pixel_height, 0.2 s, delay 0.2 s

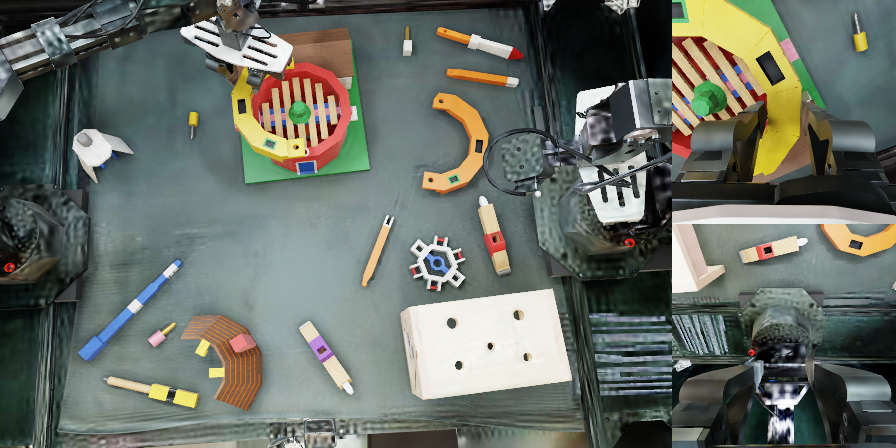R 334 649 210, 29 96 3, -5 -1 100, 38. L -136 761 399, 0 100 0, -92 0 38, 28. Camera 901, 0 97 23, 100 0 0

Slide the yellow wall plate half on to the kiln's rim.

R599183239500500485501 L245084133500500501472
